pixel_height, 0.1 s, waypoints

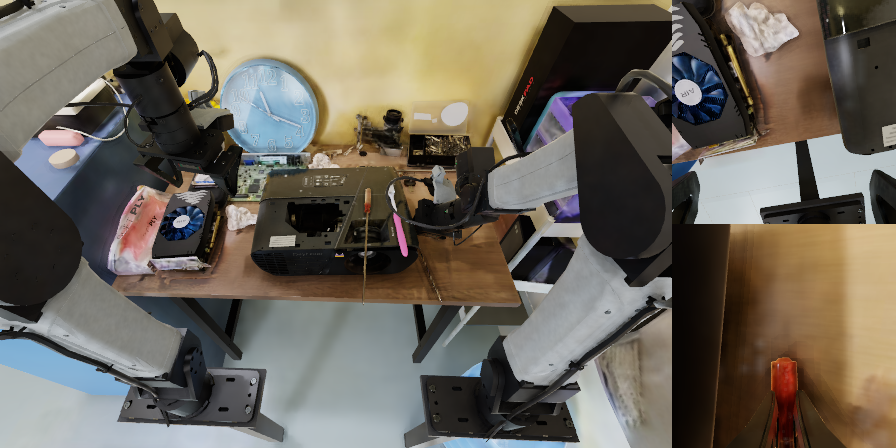R 160 530 414, -44 80 40, 89 44 10, 12. L -225 340 363, 0 100 5, 97 1 -24, 98. Camera 548, -2 78 63, 100 2 0

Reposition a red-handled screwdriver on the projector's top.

R426210074504501498488 L205184208500500500501
